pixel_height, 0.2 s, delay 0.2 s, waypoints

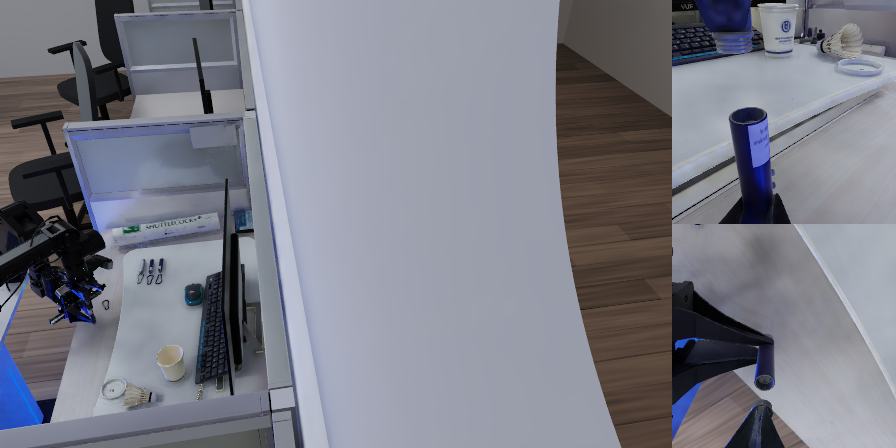R -733 1149 1157, -1 100 -1, 90 0 -43, 3. L -742 1235 1159, 82 8 -57, -57 -2 -82, 11. Camera 1305, 0 60 80, 100 0 0

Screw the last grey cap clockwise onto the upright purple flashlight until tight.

R087301151498501501497 L092319071500500500489
